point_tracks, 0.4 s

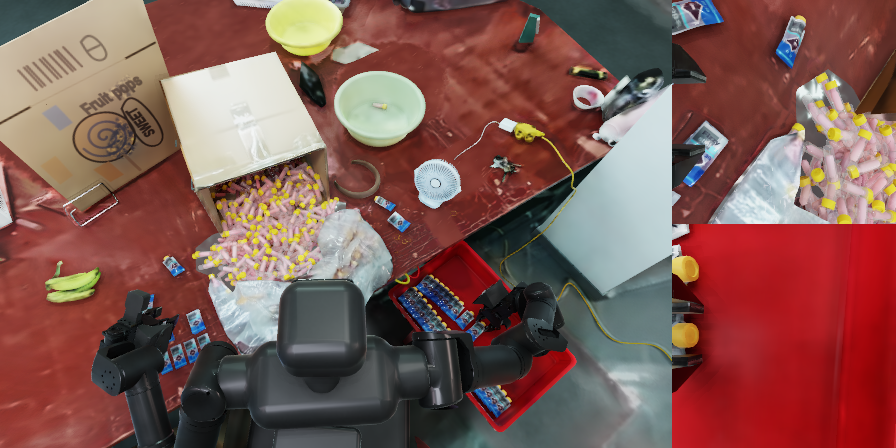R 518 350 1444, -18 56 80, 63 70 -35, 30. L -493 268 1201, 22 -16 96, 93 33 -16, 49. Camera 1282, -1 -47 -88
0: (500.8, 310.1, 1.348)
1: (478.2, 318.1, 1.453)
2: (488.9, 329.2, 1.436)
10: (139.3, 332.8, 1.085)
11: (177.6, 320.0, 1.195)
12: (157.2, 311.4, 1.206)

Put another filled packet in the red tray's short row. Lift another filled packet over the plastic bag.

0: (500.2, 310.6, 1.348)
1: (477.6, 318.6, 1.453)
2: (488.4, 329.8, 1.436)
10: (118.9, 351.4, 1.093)
11: (150.4, 329.3, 1.211)
12: (126.5, 330.8, 1.209)
